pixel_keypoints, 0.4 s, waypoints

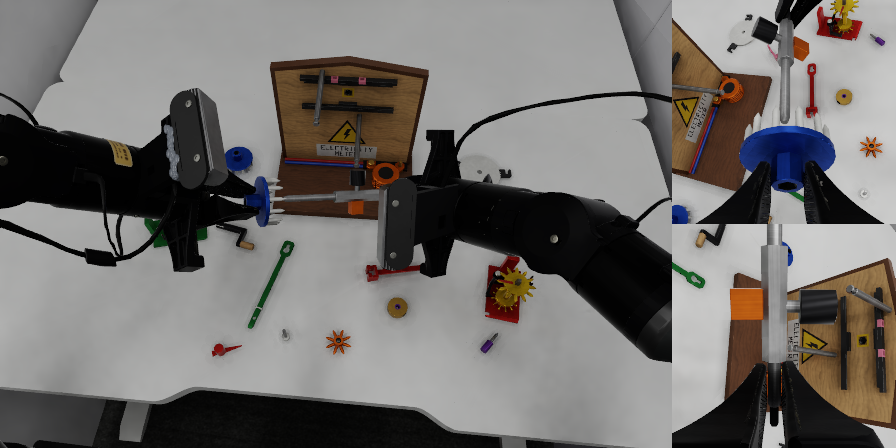R 64 -32 537, -50 -18 85, 1 -98 -20, 6. L -94 -23 483, 62 10 78, 17 95 -26, 16. Camera 702, 0 -50 -87

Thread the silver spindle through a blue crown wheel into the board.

R636482481554466480555439481 L298429484414473489411445480
